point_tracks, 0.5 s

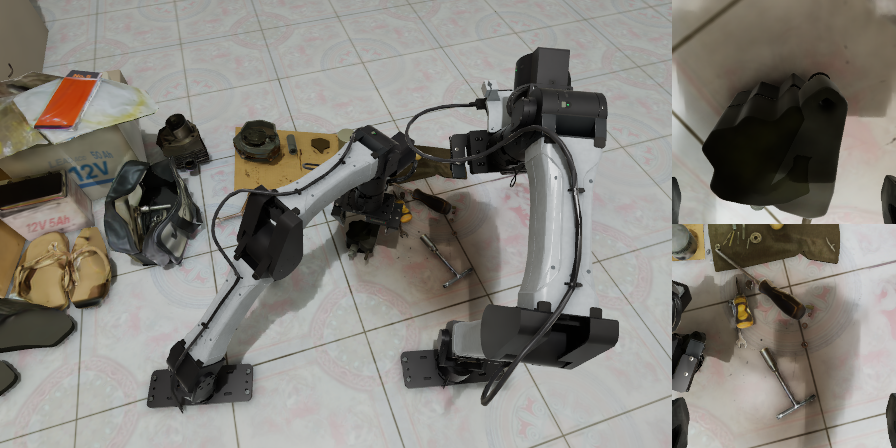R 252 -107 678, -2 5 100, 100 -7 3, 98. L 66 2 892, -2 56 83, 97 22 -13, 98. Camera 835, -1 -54 -84
0: (515.1, 144.7, 0.558)
1: (448.0, 164.3, 0.677)
2: (515.7, 159.9, 0.680)
10: (369.9, 191.9, 0.793)
11: (390.8, 230.8, 0.884)
12: (340.0, 219.2, 0.900)

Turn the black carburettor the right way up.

0: (515.1, 144.7, 0.558)
1: (448.0, 164.2, 0.677)
2: (515.7, 159.9, 0.680)
10: (365.1, 200.3, 0.808)
11: (386.3, 237.6, 0.900)
12: (336.6, 225.7, 0.916)
